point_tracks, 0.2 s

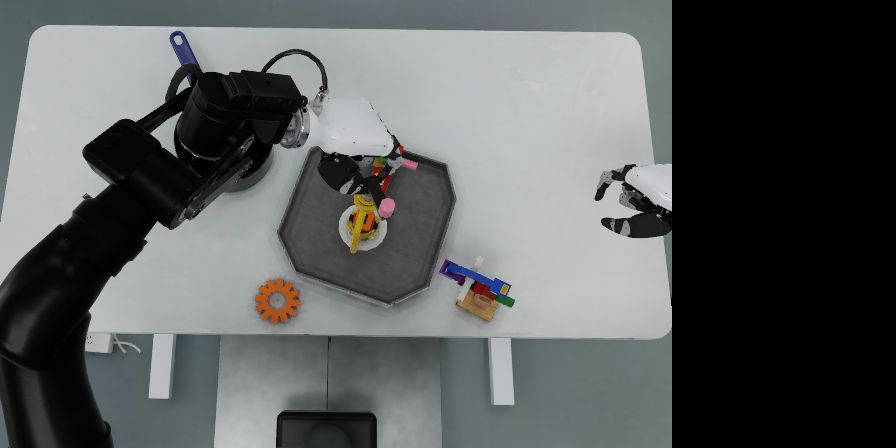R 390 -22 872, -70 28 66, -16 -96 23, 27, tips -54 114 196, -55 177 187, -64 128 153, -84 130 144, -104 131 134. L 47 -51 778, 33 73 60, 85 -51 15, 15, tips 38 131 190, 45 177 196, 56 131 159, 76 135 150, 96 137 141. Camera 993, 0 -24 -97
0: (691.0, 182.8, 0.793)
1: (606.1, 224.7, 0.867)
2: (597.5, 193.9, 0.878)
3: (-0.054, 0.114, 0.196)
4: (-0.055, 0.177, 0.187)
5: (-0.064, 0.128, 0.153)
6: (-0.084, 0.130, 0.144)
7: (-0.104, 0.131, 0.134)
10: (342.7, 107.5, 0.707)
11: (383.4, 178.5, 0.781)
12: (360.8, 191.8, 0.776)
13: (0.038, 0.131, 0.190)
14: (0.045, 0.177, 0.196)
15: (0.056, 0.131, 0.159)
16: (0.076, 0.135, 0.150)
17: (0.096, 0.137, 0.141)

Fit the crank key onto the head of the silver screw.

0: (691.1, 182.7, 0.793)
1: (606.5, 225.8, 0.866)
2: (597.3, 192.6, 0.878)
10: (343.9, 107.4, 0.706)
11: (378.6, 181.5, 0.780)
12: (365.8, 189.0, 0.777)
